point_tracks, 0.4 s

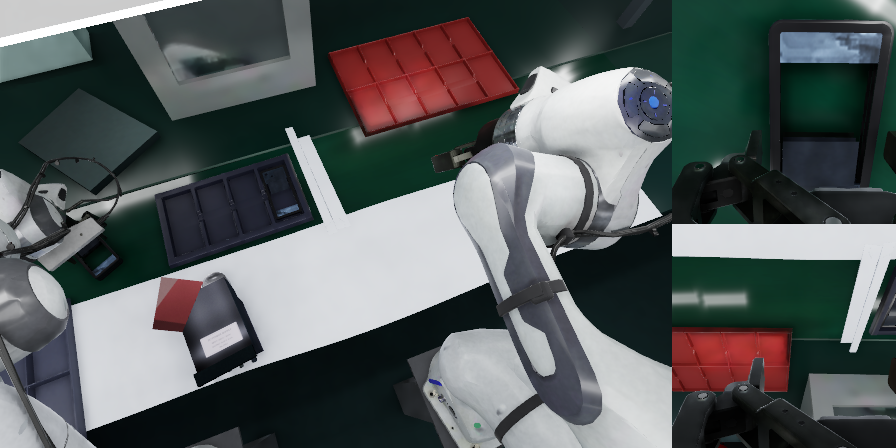R 219 -120 672, -17 -4 99, -94 32 -14, 88. L -647 65 998, -1 41 91, -66 68 -31, 88. Camera 957, 0 -41 -91
0: (499.8, 145.2, 0.554)
1: (486.6, 147.2, 0.680)
2: (432.0, 165.1, 0.664)
10: (59.9, 230.8, 0.889)
11: (71.9, 263.3, 0.982)
12: (107.3, 234.5, 1.015)

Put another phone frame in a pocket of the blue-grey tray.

0: (499.8, 145.2, 0.554)
1: (486.6, 147.2, 0.680)
2: (432.1, 165.1, 0.664)
10: (59.6, 231.0, 0.887)
11: (78.0, 258.4, 0.986)
12: (101.1, 239.5, 1.008)
